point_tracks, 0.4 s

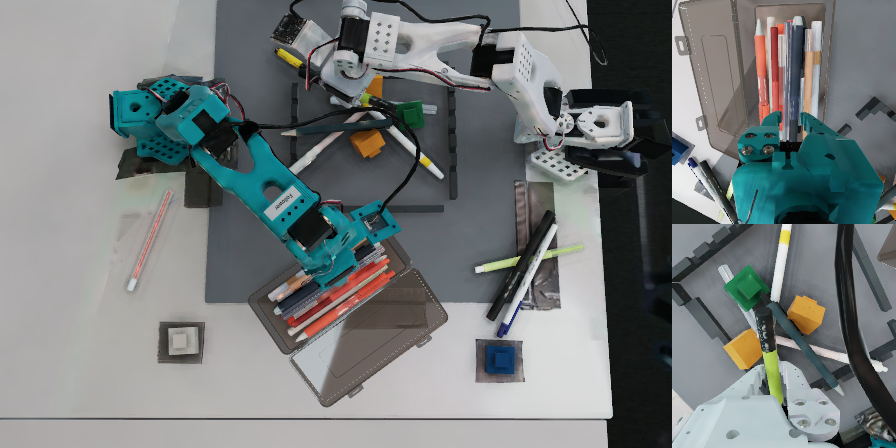R 15 -149 822, 4 15 99, -55 83 -11, 11. L -1 56 792, 11 26 96, -56 -78 28, 17. Camera 863, -4 -16 -99
0: (346.0, 58.4, 0.703)
1: (356.2, 87.1, 0.823)
2: (341.6, 108.7, 0.820)
10: (322.3, 249.1, 0.677)
11: (326.5, 260.3, 0.797)
12: (344.6, 286.3, 0.787)

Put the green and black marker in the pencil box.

0: (345.9, 62.2, 0.694)
1: (353.1, 94.5, 0.813)
2: (343.9, 108.5, 0.811)
10: (309.1, 246.5, 0.675)
11: (315.3, 258.8, 0.795)
12: (333.7, 284.1, 0.785)
